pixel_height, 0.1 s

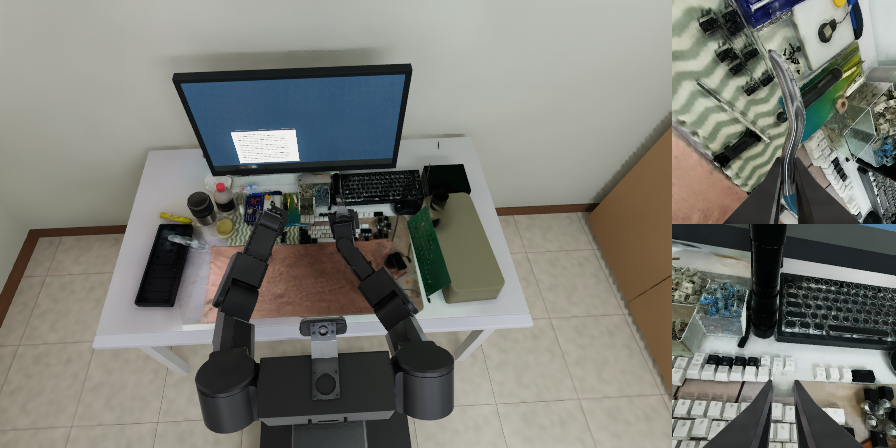R 16 1193 834, 2 54 84, 99 -15 7, 16. L -219 1216 807, 11 85 51, 42 -50 76, 10. Camera 1294, -1 84 55, 100 1 0

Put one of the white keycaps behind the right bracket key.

R353215059479506489495 L279218099506500501490
